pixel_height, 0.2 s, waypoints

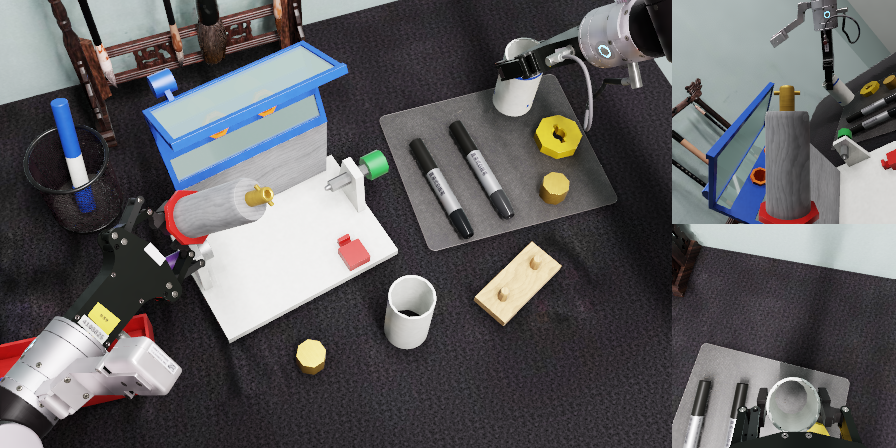R 212 729 607, -32 81 49, 85 2 52, 47. L -152 698 381, 50 7 86, 58 72 -40, 22. Camera 840, 0 88 48, 100 0 0

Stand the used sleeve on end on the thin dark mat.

R523063094498502498455 L176223142500500500478
